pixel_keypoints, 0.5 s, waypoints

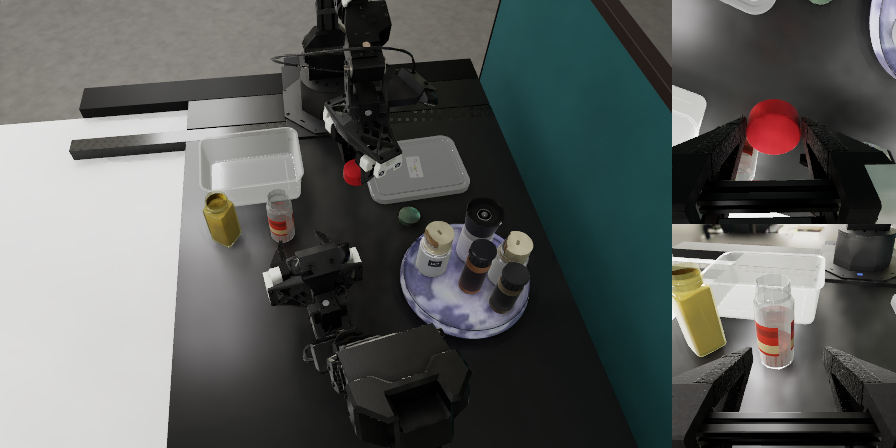R -59 30 884, -31 -68 66, 95 -26 18, 58. L 37 -93 891, -1 58 82, 55 68 -48, 42. Camera 815, 0 -59 -81

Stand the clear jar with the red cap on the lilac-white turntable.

R476596515431524510479505512 L470345484475432495470419474
